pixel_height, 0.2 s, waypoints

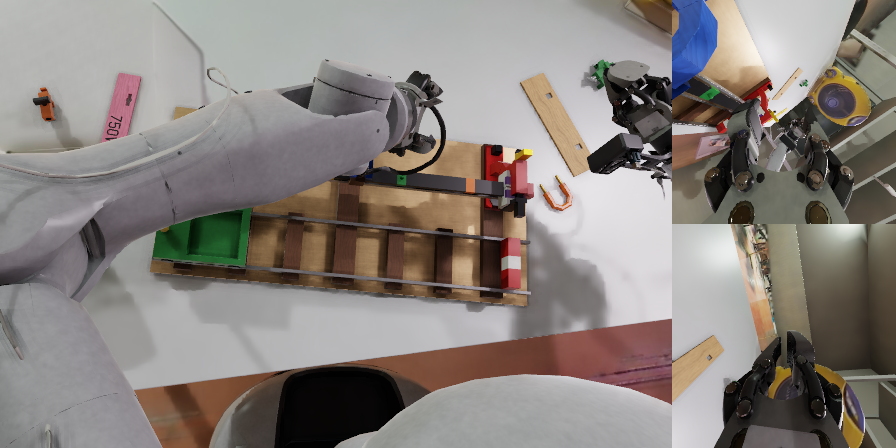R 495 663 404, -63 3 77, 16 -97 17, 7. L 219 680 330, 57 72 39, 18 -57 80, 55. Camera 868, 13 96 24, 99 -14 0

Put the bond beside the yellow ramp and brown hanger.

R622046212489524514501 L456109184511508487501
